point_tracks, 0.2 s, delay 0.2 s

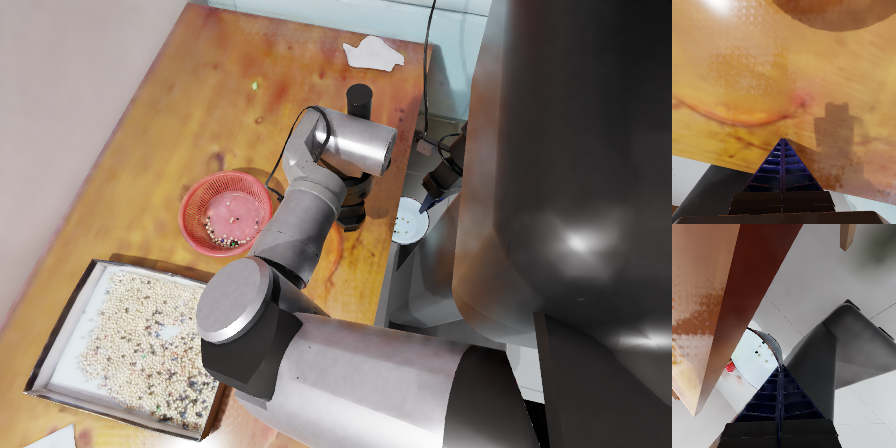R 201 -34 802, -43 52 74, 77 -22 60, 3. L 27 -18 725, 0 34 94, -13 -93 34, 2. Camera 689, 0 -34 -94
0: (457.9, 177.5, 0.714)
1: (419.3, 210.5, 0.795)
2: (425.5, 208.6, 0.809)
10: (350.9, 190.6, 0.613)
11: (348.0, 210.4, 0.729)
12: (349.5, 220.2, 0.722)

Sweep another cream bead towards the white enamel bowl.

0: (458.0, 177.5, 0.714)
1: (419.8, 210.4, 0.796)
2: (425.1, 208.7, 0.808)
10: (362.3, 189.2, 0.614)
11: (357.7, 209.3, 0.730)
12: (359.3, 218.9, 0.723)
